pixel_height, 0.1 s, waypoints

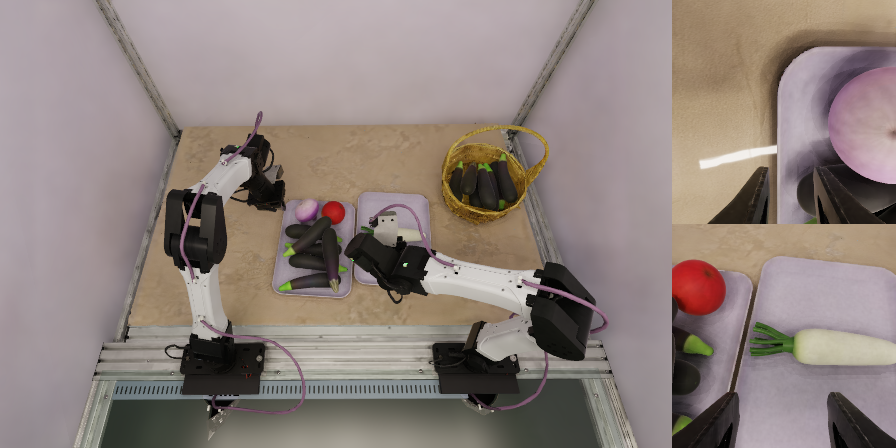R 96 809 411, -2 65 76, 100 -3 4, 48. L -176 888 561, 27 96 5, 96 -27 -5, 27. Camera 954, -1 87 49, 100 1 0

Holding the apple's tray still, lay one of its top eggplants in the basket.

R353253147498500501501 L281196083517500499501
